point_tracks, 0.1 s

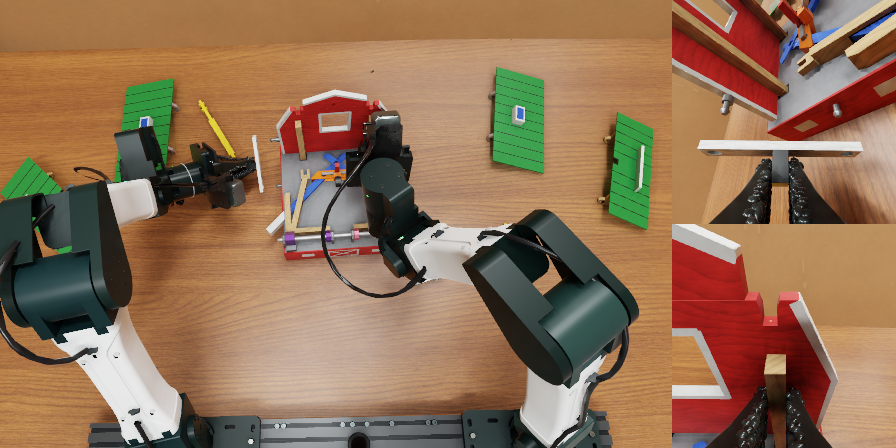R 59 -155 754, -8 -84 53, 100 -8 3, 10. L -158 -106 812, 84 -30 46, 5 88 48, 9. Camera 789, 0 -35 -94
0: (381.3, 189.1, 0.690)
1: (362.6, 132.1, 0.753)
2: (380.4, 130.8, 0.754)
10: (182.0, 182.2, 0.757)
11: (249.4, 172.7, 0.819)
12: (247.1, 157.5, 0.805)

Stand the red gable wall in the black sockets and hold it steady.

0: (381.7, 192.4, 0.689)
1: (366.5, 134.4, 0.752)
2: (378.5, 133.6, 0.752)
10: (188.7, 182.4, 0.756)
11: (255.1, 170.3, 0.817)
12: (253.6, 159.9, 0.807)
